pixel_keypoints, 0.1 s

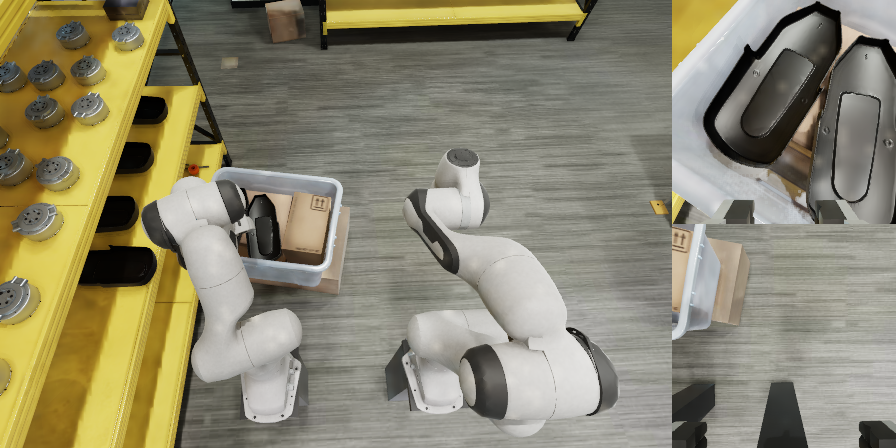R 284 -8 1085, 2 49 87, 100 -4 0, 78. L -400 45 1435, -10 21 97, 93 -32 16, 31. Camera 1261, -1 -49 -87

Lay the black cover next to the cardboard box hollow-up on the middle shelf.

L393506521404513518394517521
